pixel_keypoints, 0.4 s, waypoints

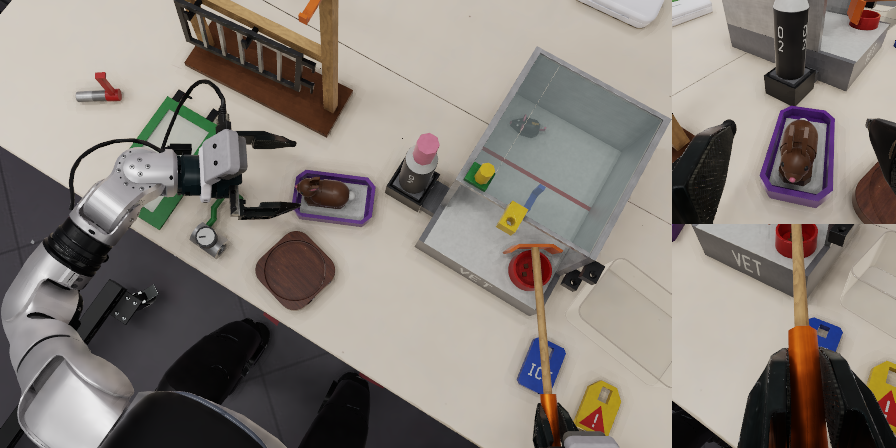R 245 216 713, 1 -70 72, 100 0 -1, 17. L -59 -62 781, 96 -3 27, 10 97 -23, 77. Camera 849, 0 -24 -97

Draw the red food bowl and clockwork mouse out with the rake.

R757899458716774463734774464 L356428500456479501450375499
